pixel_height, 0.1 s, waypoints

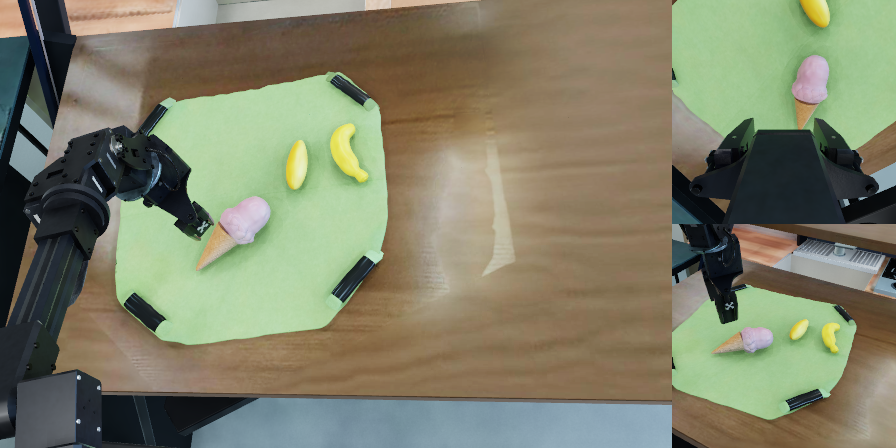R -293 647 340, -1 99 11, 75 8 -66, 56. Camera 730, -19 89 42, 98 21 0

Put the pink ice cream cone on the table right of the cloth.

R206208069493504500500
